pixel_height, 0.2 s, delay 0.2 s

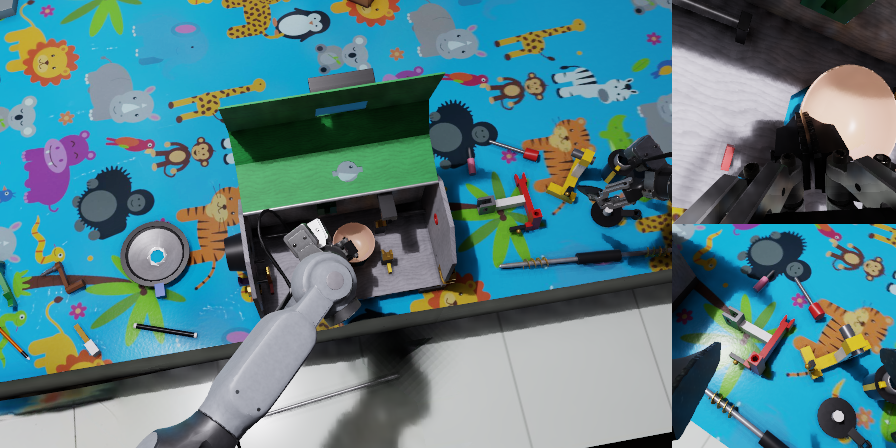R 449 1147 534, -41 77 49, 76 -1 65, 100. L 2 1304 441, 8 89 45, 82 -31 48, 2. Camera 1605, 0 93 36, 100 0 0

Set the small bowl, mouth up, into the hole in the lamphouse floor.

L337253291500500502498
